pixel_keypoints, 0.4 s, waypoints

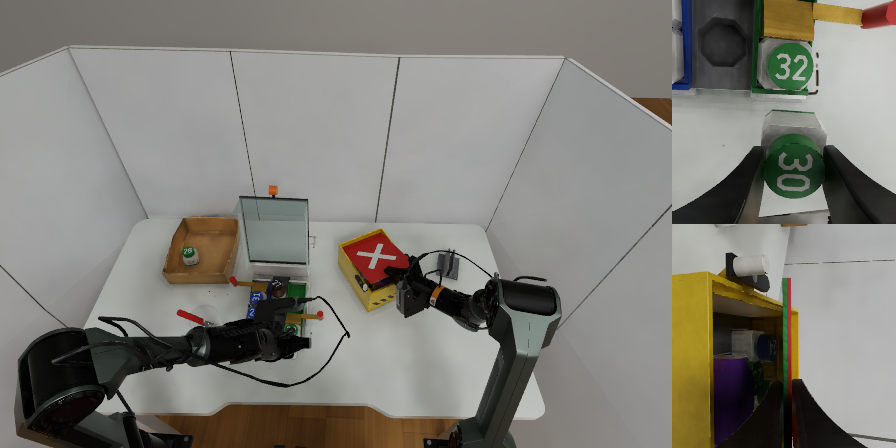R 141 127 938, -71 -32 62, -11 -82 -56, 4. L -121 283 822, 19 36 91, 98 -12 -15, 33. Camera 923, 2 -65 -76

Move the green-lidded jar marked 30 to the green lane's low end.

R593600503554573501553566506 L431679521454684521446684515
